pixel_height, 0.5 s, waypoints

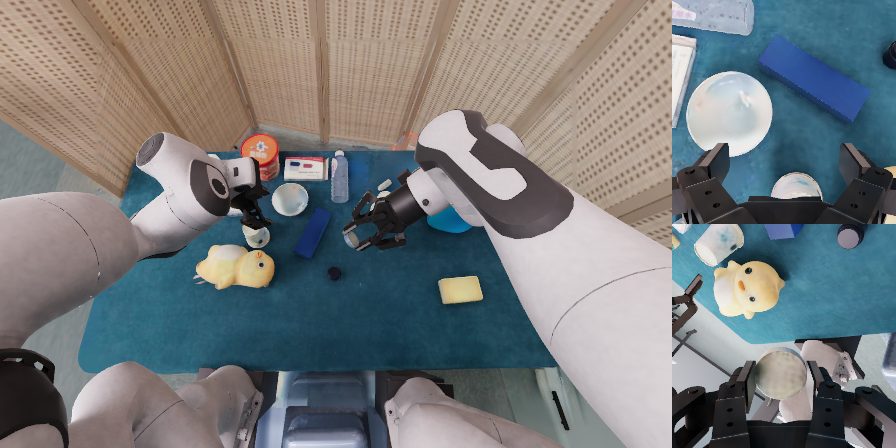R 51 584 207, -73 62 -29, 63 45 -63, 37. L -178 701 329, 40 91 10, 17 3 -98, 80. Camera 871, 1 93 37, 100 -1 0

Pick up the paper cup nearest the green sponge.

R358223336469539507464 L230174167492504533500
